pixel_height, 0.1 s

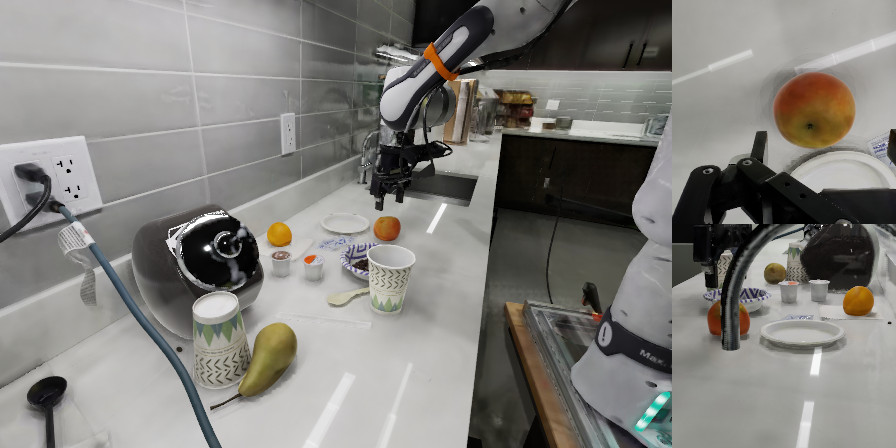R 156 307 843, 0 100 0, -71 0 -71, 88. Camera 401, 1 40 92, 100 -3 0

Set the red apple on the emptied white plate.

R388217060500500500501
